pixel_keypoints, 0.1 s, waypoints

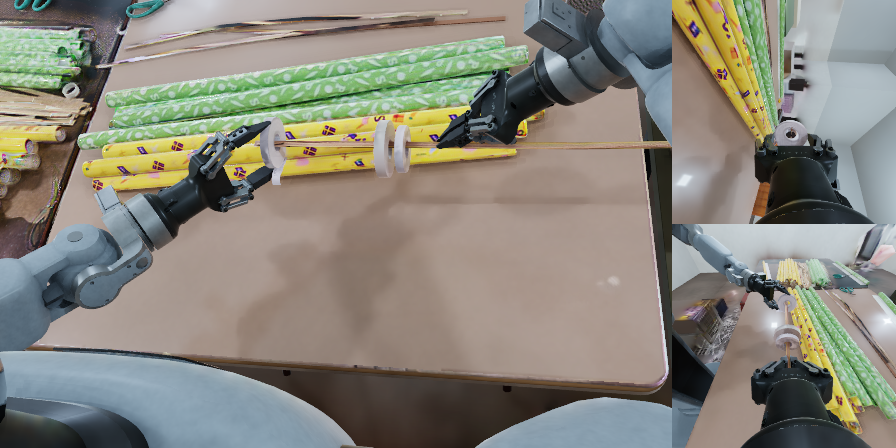R 135 -104 835, -56 29 77, 17 -87 46, 6. L -88 -111 910, 79 -56 26, -20 -63 -75, 70. Camera 845, -24 -48 -84

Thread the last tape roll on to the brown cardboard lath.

R678315500604387502606368499 L383451489450351495463409483
